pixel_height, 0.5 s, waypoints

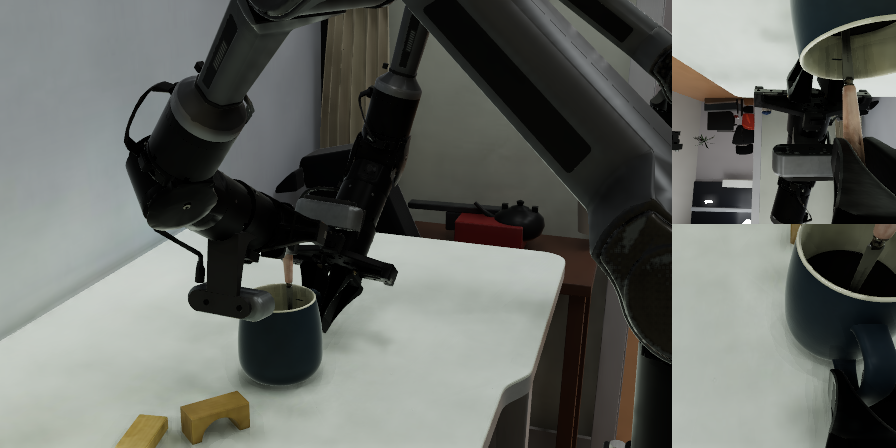R -24 403 896, -35 70 -62, -87 1 50, 15. L -53 293 842, 36 52 78, -91 1 42, 11. Camera 439, 0 31 95, 100 0 0

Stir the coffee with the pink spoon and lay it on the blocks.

R315318036500500500485 L277222172501500502489
